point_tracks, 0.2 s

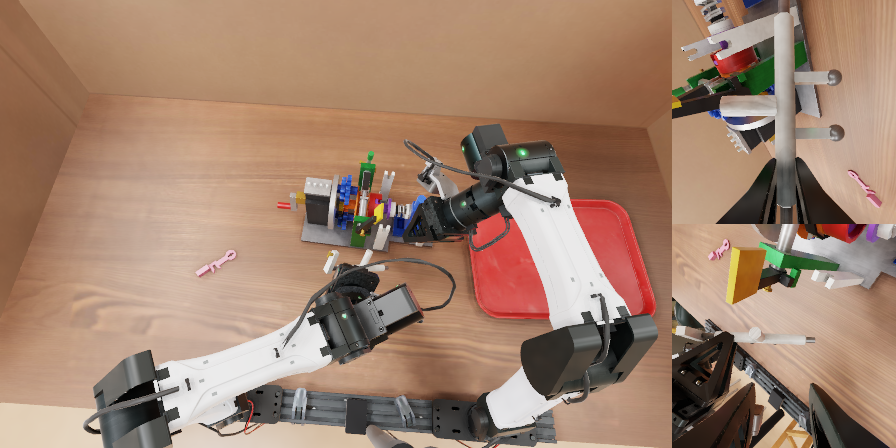R 143 23 691, -60 42 68, 76 4 65, 36. L 19 87 714, -6 -41 91, -37 86 36, 13. Camera 868, 2 -40 -92
0: (470.8, 206.8, 0.609)
1: (405.2, 236.5, 0.673)
2: (424.5, 237.1, 0.709)
10: (352.4, 310.2, 0.605)
11: (343.0, 277.7, 0.720)
12: (349.6, 263.5, 0.708)

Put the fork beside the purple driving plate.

0: (470.7, 207.0, 0.610)
1: (405.2, 236.7, 0.673)
2: (424.4, 237.3, 0.709)
10: (368.4, 305.9, 0.598)
11: (358.1, 267.5, 0.708)
12: (362.2, 258.9, 0.699)
